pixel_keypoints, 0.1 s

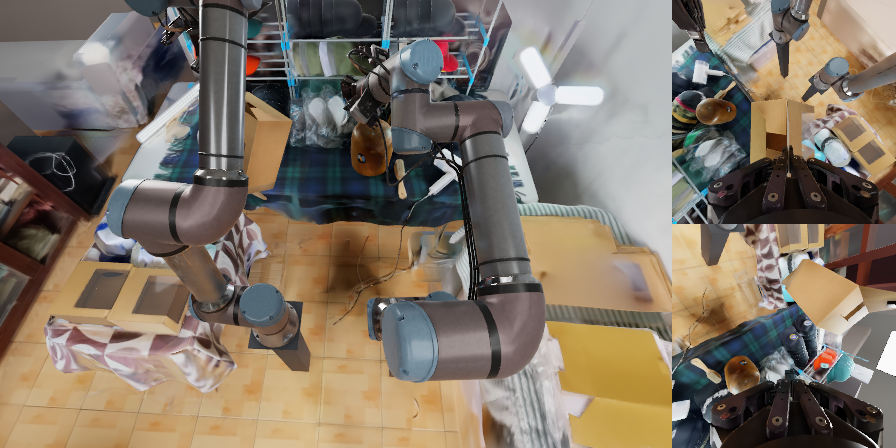R 34 -314 857, -40 -8 91, -72 -59 -37, 1. L -273 -349 816, 7 53 84, -68 64 -35, 3. Camera 1073, -3 -53 -85

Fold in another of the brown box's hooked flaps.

R535304500515325498511321502 L349222460368299466372294465
